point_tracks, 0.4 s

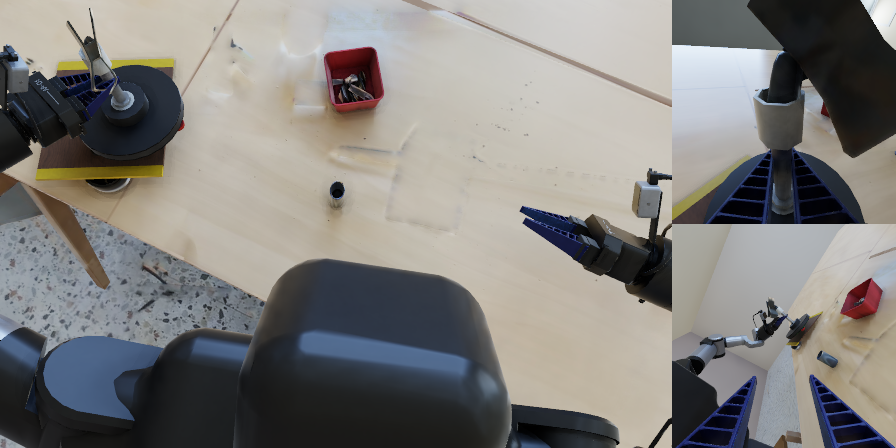R 267 -11 783, -89 -46 7, 23 -30 92, 55. L -352 -229 881, 73 -59 34, 68 67 -31, 18. Camera 983, 0 -22 -98
0: (609.4, 256.4, 0.774)
1: (532.0, 224.4, 0.748)
2: (527.3, 208.6, 0.818)
10: (40.0, 118.0, 0.841)
11: (116.8, 84.2, 0.875)
12: (103.3, 70.0, 0.887)

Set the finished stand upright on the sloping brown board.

0: (609.5, 256.3, 0.774)
1: (532.1, 224.4, 0.747)
2: (527.4, 208.4, 0.818)
10: (22.5, 109.1, 0.842)
11: (93.3, 68.5, 0.883)
12: (85.3, 61.7, 0.888)
